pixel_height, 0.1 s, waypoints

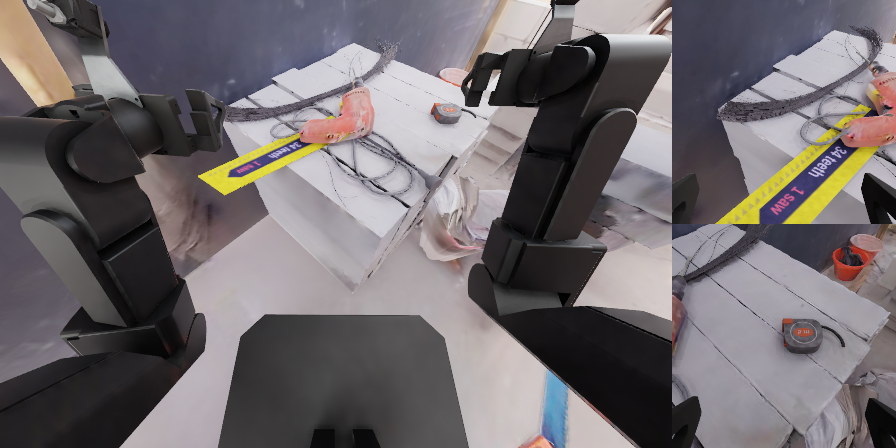R 280 197 397, 0 51 86, 100 0 0, 99. L -218 182 301, 9 32 94, 100 0 -10, 99. Base. Camera 963, 0 87 50, 100 -1 0

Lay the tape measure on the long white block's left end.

R496084768501500500500 L186107782500500501500 B509482514
